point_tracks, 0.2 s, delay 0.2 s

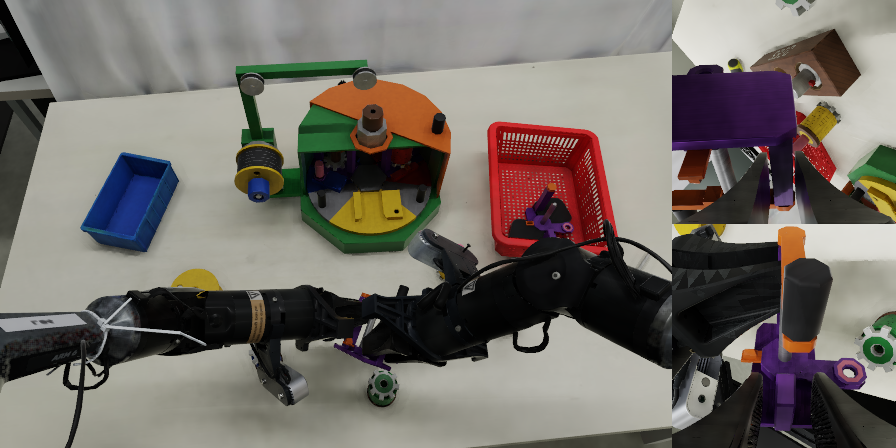R 53 137 562, -62 43 66, 78 40 48, 25. L 27 109 618, 86 5 51, -50 -4 86, 10. Camera 716, -2 -51 -86
0: (468.8, 313.2, 0.484)
1: (368.4, 340.7, 0.552)
2: (397.8, 351.9, 0.573)
10: (267.2, 316.9, 0.558)
11: (351.7, 310.3, 0.631)
12: (364.8, 314.9, 0.605)

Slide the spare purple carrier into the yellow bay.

0: (468.8, 313.3, 0.484)
1: (376.5, 343.9, 0.558)
2: (389.6, 348.9, 0.567)
10: (267.4, 316.7, 0.558)
11: (353.8, 310.9, 0.627)
12: (362.7, 314.0, 0.610)
